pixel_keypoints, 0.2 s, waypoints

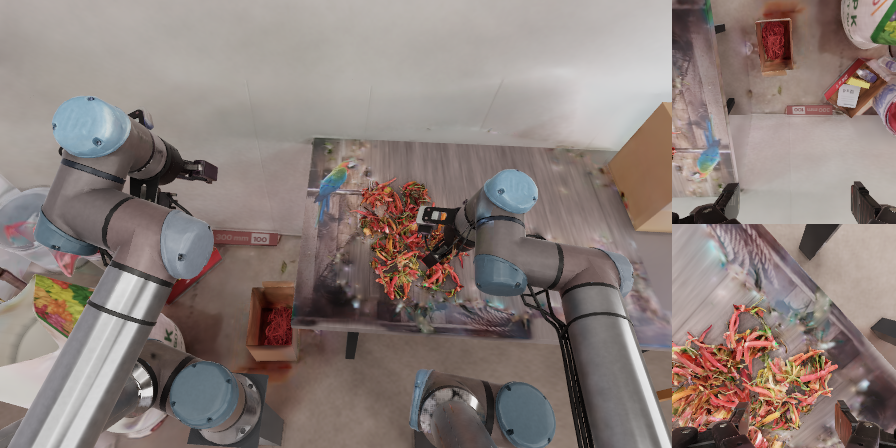R 236 66 893, -15 38 91, -75 55 -36, 72. L -299 -94 774, 1 8 100, -100 -6 2, 88. Camera 1011, 0 -54 -84

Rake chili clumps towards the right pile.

R577542573572552561556593556
